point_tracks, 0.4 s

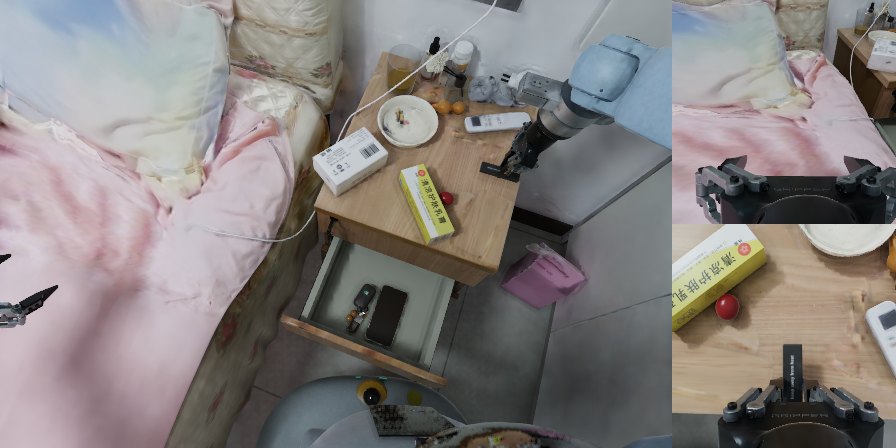R 335 -108 864, -13 33 93, 33 -87 36, 21. L -487 74 693, 42 -41 81, 86 46 -21, 104. Camera 807, 0 -38 -93
0: (535.9, 139.9, 0.752)
1: (500.0, 179.0, 0.857)
2: (503.9, 162.1, 0.871)
10: (-50.3, 312.9, 0.596)
11: (62.6, 288.4, 0.680)
12: (8.0, 251.7, 0.706)

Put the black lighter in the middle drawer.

0: (546.0, 130.5, 0.724)
1: (508.6, 167.5, 0.832)
2: (510.6, 159.1, 0.839)
